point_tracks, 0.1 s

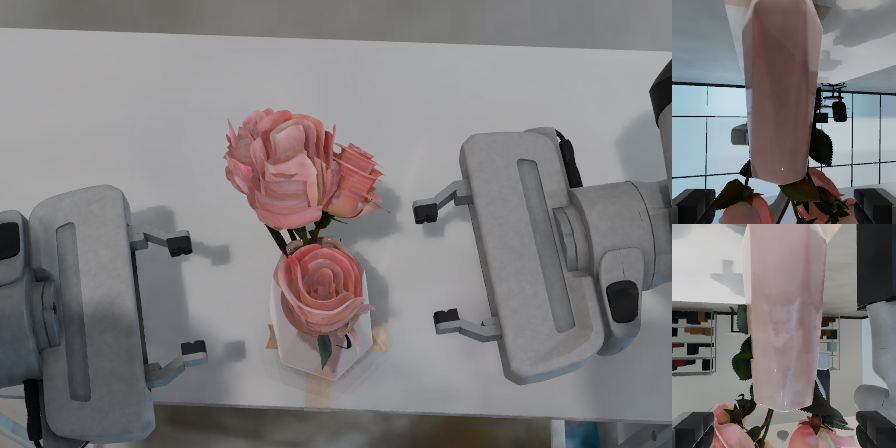R 80 32 771, -99 14 -4, 15 93 -35, 78. L -118 57 765, 98 -17 7, -18 -91 37, 77. Camera 911, 0 -36 -93
0: (587.9, 242.8, 0.775)
1: (426.8, 207.7, 0.788)
2: (449.7, 324.9, 0.754)
10: (29.7, 325.1, 0.757)
11: (176.9, 240.6, 0.783)
12: (192.7, 357.5, 0.747)

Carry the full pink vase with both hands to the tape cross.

0: (592.4, 238.9, 0.780)
1: (431.7, 205.9, 0.791)
2: (457.1, 322.6, 0.757)
10: (23.4, 329.9, 0.755)
11: (172.1, 246.2, 0.780)
12: (186.1, 366.2, 0.745)
